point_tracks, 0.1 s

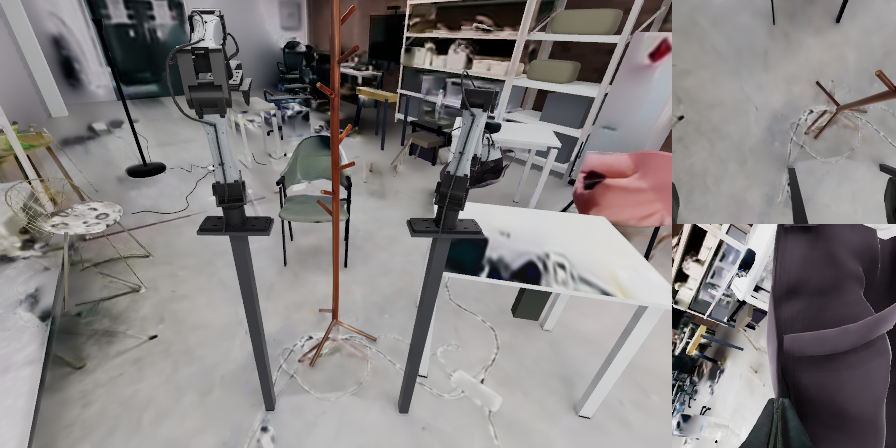R 585 -276 1313, 52 -21 83, 32 95 3, 3. L -336 -397 1024, 0 51 86, 100 3 -1, 98. Camera 1518, 1 -85 -53
0: (472.2, 158.3, 1.213)
1: (476.2, 154.7, 1.312)
2: (477.9, 160.0, 1.313)
10: (220.5, 66.4, 0.921)
11: (250.3, 101.5, 1.023)
12: (214.0, 100.8, 1.025)

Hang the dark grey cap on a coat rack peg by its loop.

0: (467.5, 155.5, 1.172)
1: (466.1, 151.0, 1.278)
2: (468.4, 155.4, 1.280)
10: (220.5, 66.4, 0.921)
11: (250.3, 101.5, 1.023)
12: (214.0, 100.7, 1.025)
